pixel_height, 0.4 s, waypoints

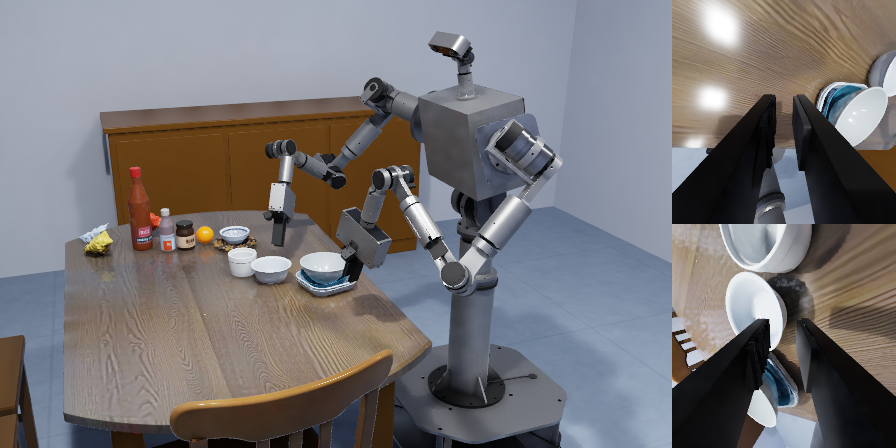R -176 767 1947, -10 86 -50, 15 51 84, 24. L 39 735 1635, -23 94 26, -60 -34 72, 14. Camera 858, 0 34 94, 100 0 0

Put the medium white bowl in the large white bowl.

R277245082500500499501 L351274123500500500501
